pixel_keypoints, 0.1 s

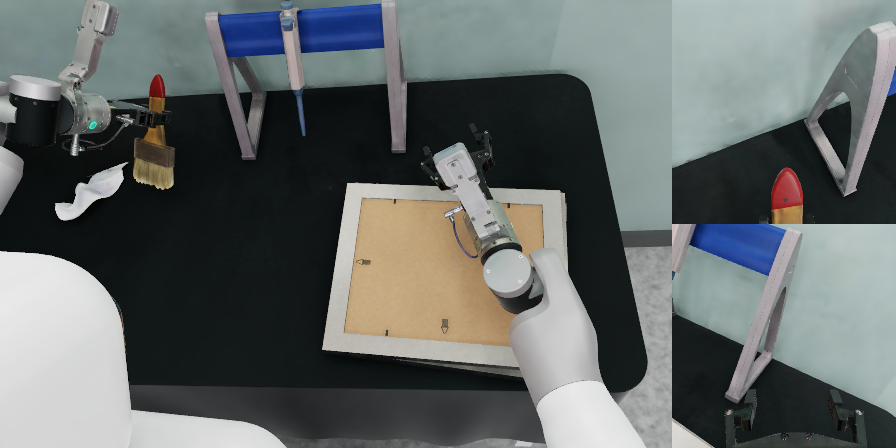R 178 -121 917, -20 -78 59, 87 -42 -26, 69. L -306 -185 1001, 34 -18 93, 91 29 -28, 36. Camera 875, -14 -51 -85

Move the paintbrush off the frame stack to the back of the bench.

L274333517323335524312333513
